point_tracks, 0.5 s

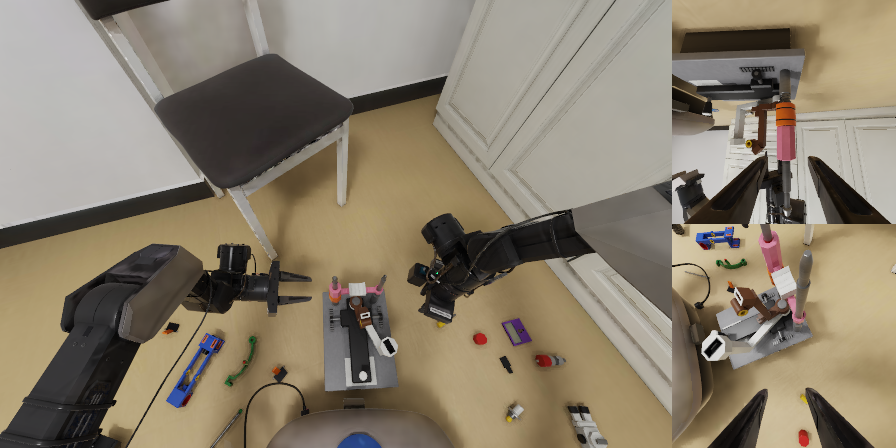R 192 169 555, -16 55 82, 33 -75 57, 36. L -72 156 608, 97 7 24, -6 -86 51, 39. Camera 823, 0 -51 -86
0: (452.6, 280.8, 0.457)
1: (421.7, 313.0, 0.539)
2: (425.1, 289.3, 0.571)
10: (254.1, 288.1, 0.579)
11: (306.2, 276.8, 0.623)
12: (306.2, 301.3, 0.593)

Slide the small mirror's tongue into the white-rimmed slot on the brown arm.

0: (474.0, 292.5, 0.499)
1: (441.5, 319.4, 0.583)
2: (447.9, 299.5, 0.612)
10: (253.7, 287.6, 0.577)
11: (306.1, 276.3, 0.620)
12: (306.0, 301.2, 0.590)
